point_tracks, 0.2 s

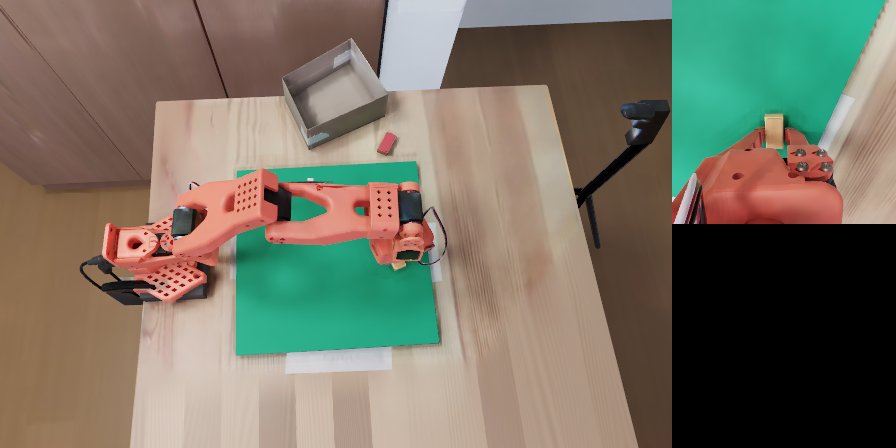R 86 39 671, 1 36 93, 92 -36 13, 14. Camera 664, 0 -35 -94
0: (414.3, 220.2, 0.559)
1: (390.1, 258.8, 0.669)
2: (414.0, 249.2, 0.674)

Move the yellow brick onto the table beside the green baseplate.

0: (417.3, 217.2, 0.551)
1: (394.8, 254.7, 0.661)
2: (408.9, 249.2, 0.664)
